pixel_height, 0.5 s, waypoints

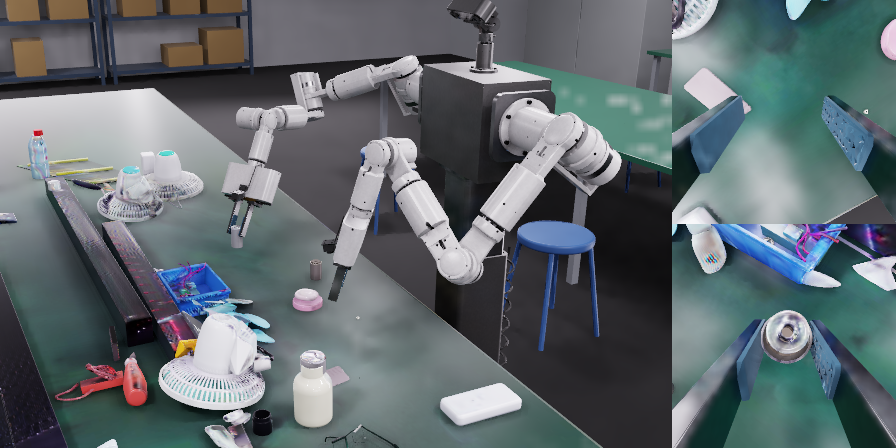R -270 756 2018, -27 86 -43, -85 0 53, 32. L 2 723 1573, -26 96 5, 18 0 98, 63. Camera 880, 0 34 94, 100 0 0

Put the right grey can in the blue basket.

R225236120499513499488 L337288158
